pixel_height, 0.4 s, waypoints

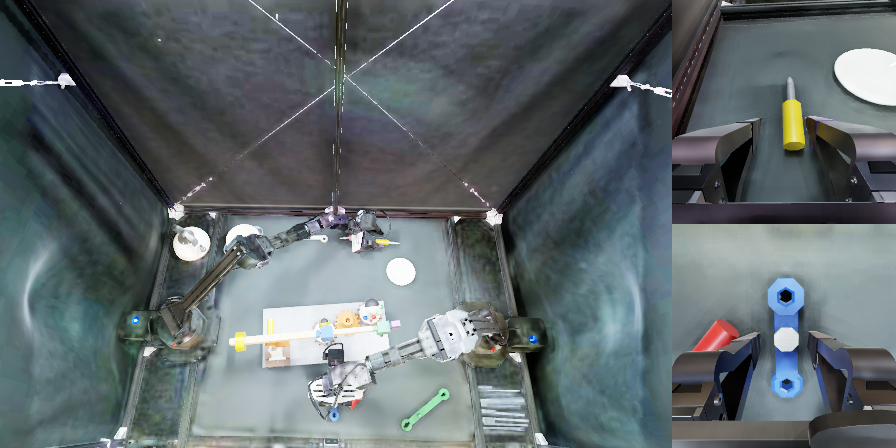R 21 1243 30, 1 98 -21, -100 1 1, 38. L 184 1242 557, 87 49 -8, -10 1 -99, 39. Camera 1256, 2 90 45, 100 -2 0

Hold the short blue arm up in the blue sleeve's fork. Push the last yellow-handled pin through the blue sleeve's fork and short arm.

R336402015500499500462 L383238028501499497461
